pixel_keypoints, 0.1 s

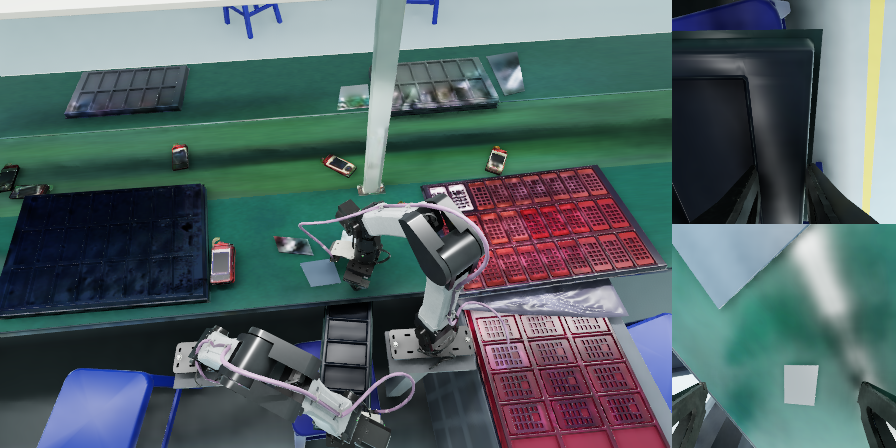R 71 138 990, -4 63 78, 35 -72 60, 90. L 13 499 889, 0 52 86, -8 85 -52, 26. Camera 938, -1 -53 -85

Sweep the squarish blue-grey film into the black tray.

R530541504520603501531556503 L505779513505791519506778504
